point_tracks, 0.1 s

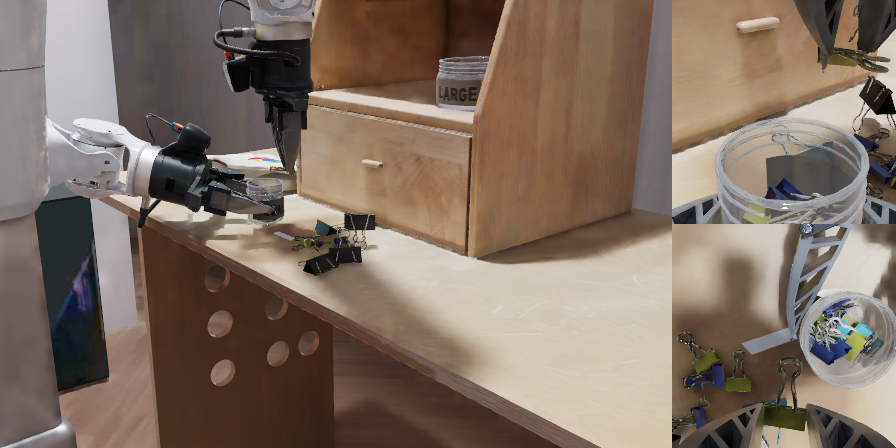R -64 -79 1032, 1 95 30, -34 -28 90, 18. L -101 -27 1075, 96 26 -1, -9 29 -95, 50. Camera 323, -1 -96 -29
0: (286.7, 76.4, 0.996)
1: (293.4, 168.6, 1.014)
2: (285.4, 162.8, 1.049)
10: (183.6, 182.7, 1.076)
11: (260.4, 211.6, 1.042)
12: (269.3, 198.5, 1.108)

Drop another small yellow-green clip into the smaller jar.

0: (269.0, 78.3, 1.023)
1: (275.5, 167.7, 1.043)
2: (268.9, 162.9, 1.073)
10: (183.5, 182.6, 1.076)
11: (263.0, 207.5, 1.061)
12: (266.7, 202.0, 1.088)
